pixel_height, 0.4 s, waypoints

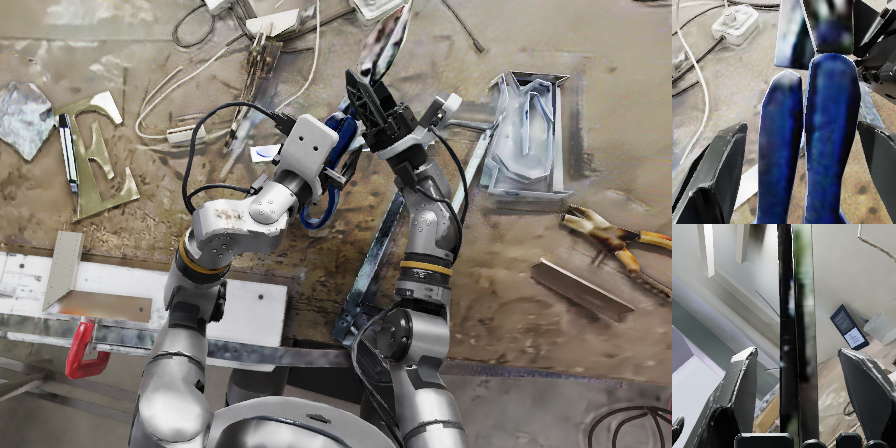R 27 618 300, -53 -35 77, 32 76 56, 47. L 0 678 241, 47 47 75, 84 0 -54, 61. Camera 802, 0 98 18, 100 0 0

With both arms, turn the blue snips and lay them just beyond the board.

R373079184500504498501 L326127122498491501489
